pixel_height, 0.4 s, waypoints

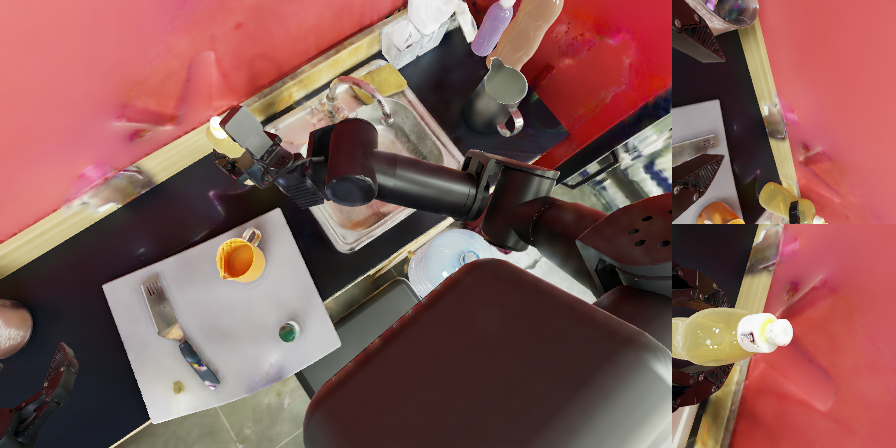R -215 730 333, -63 57 52, 63 0 77, 55. L -470 635 -52, -16 57 81, 98 -2 20, 103. Camera 885, 0 98 22, 100 0 0

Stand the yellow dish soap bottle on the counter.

R229144152500499500460
